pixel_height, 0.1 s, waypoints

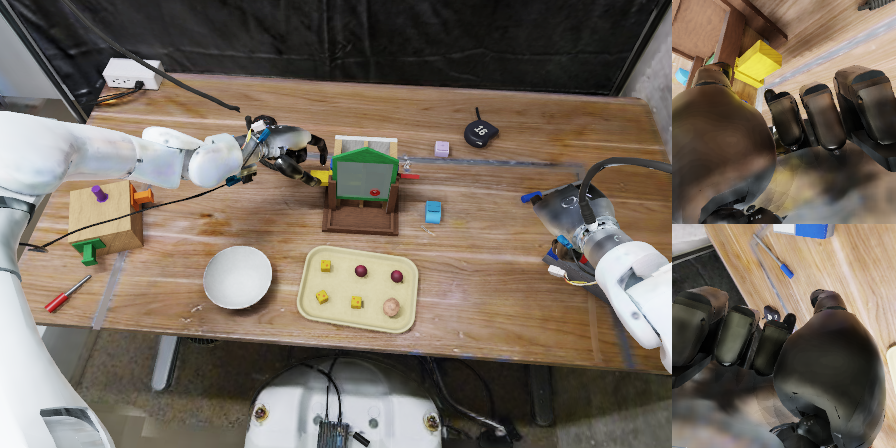R 360 662 385, 23 93 27, 10 26 -96, 28, tips 4 -138 243, 4 -175 243, 13 -139 144, 30 -147 139, 45 -146 122. L -38 783 600, 48 88 -8, 13 1 99, 43, tips -43 132 240, -43 185 240, -17 145 149, 0 151 138, 18 158 128. Camera 900, 0 86 52, 100 0 0

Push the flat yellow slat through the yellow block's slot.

R554231237501500500502t500499500i500502499 L314152175501500500503t500500500i500500500
